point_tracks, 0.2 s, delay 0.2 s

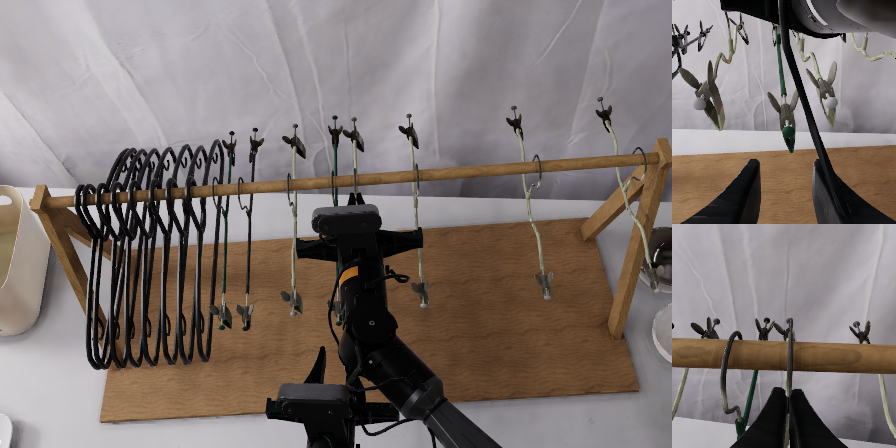R 28 -27 914, -3 -73 68, 100 -9 -5, 2. L 0 176 869, 5 -76 65, 100 0 -9, 28. Camera 1075, -8 -56 -83
0: (361.6, 272.5, 0.832)
1: (348.4, 204.9, 0.915)
2: (364.6, 203.5, 0.914)
10: (330.3, 449.1, 0.790)
11: (354.1, 359.4, 0.867)
12: (317.7, 358.8, 0.871)

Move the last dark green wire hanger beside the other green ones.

0: (361.4, 271.7, 0.832)
1: (347.6, 204.3, 0.914)
2: (362.1, 202.8, 0.913)
10: (333.1, 447.4, 0.791)
11: (356.5, 357.8, 0.868)
12: (320.0, 357.4, 0.872)
